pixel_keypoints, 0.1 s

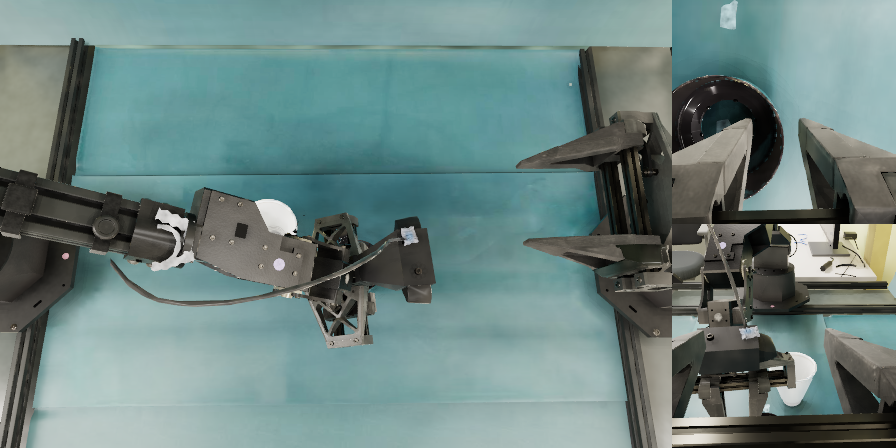R 175 -19 409, -100 0 1, 1 -97 26, 67. L 37 85 625, 37 22 90, 11 96 -28, 24. Camera 693, 1 -27 -96

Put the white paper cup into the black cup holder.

R836468500704536501694401499 L463566429512615435508557440
